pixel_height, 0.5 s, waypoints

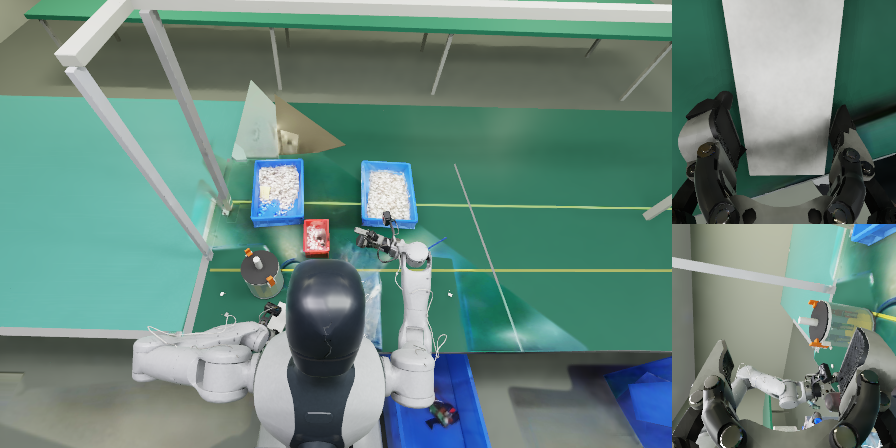R 105 1036 631, -90 7 42, 16 97 18, 98. L -244 1396 341, 14 94 32, 92 -1 -39, 78. Camera 1408, 2 84 55, 100 -2 0

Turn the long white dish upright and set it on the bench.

R344230386478493517499 L273332011500500500459
